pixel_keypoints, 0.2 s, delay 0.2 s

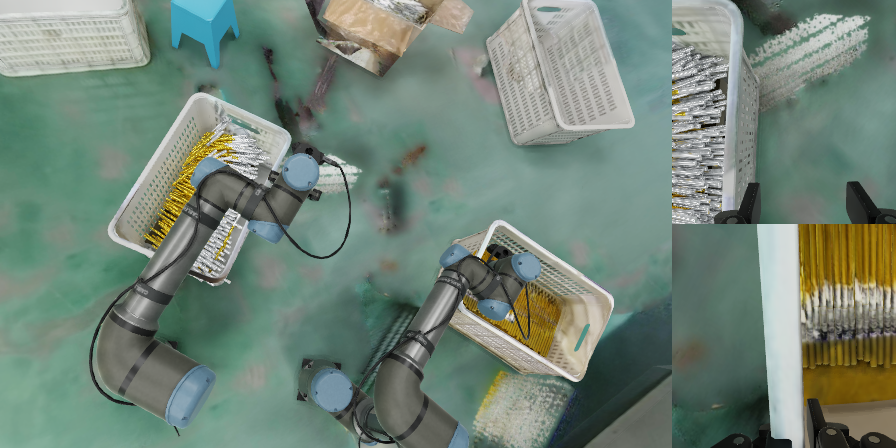R 429 189 1363, -21 25 95, 83 56 4, 13. L -117 -95 1136, -14 3 99, 91 39 12, 59. Camera 1503, 22 -24 -95

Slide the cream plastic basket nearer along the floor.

R653580492629584492634589492 L460441500470456500446441500
